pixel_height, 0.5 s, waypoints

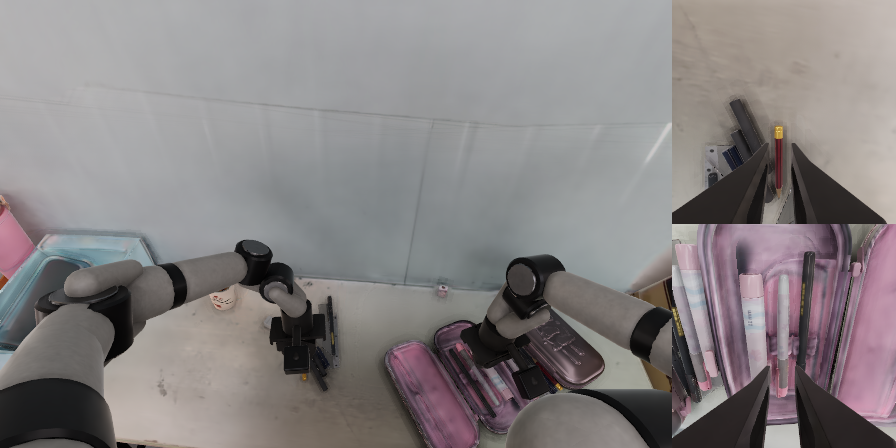R 266 726 360, 0 100 0, -93 0 -37, 19. L -80 747 369, 2 94 -34, -100 0 -7, 17. Camera 792, -1 70 71, 100 2 0

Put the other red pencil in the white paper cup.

R483361066 L303368014500500500501
